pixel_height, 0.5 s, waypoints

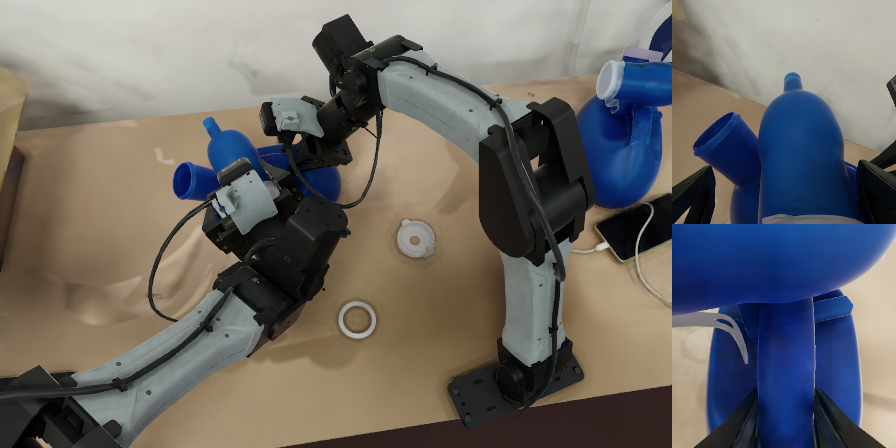R -51 684 422, -65 74 -18, -29 -3 96, 31. L -114 622 342, -48 24 84, 83 -20 53, 83. Camera 803, 2 91 42, 100 -3 0

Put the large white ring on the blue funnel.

R293161115498502498469 L256199167494509502501
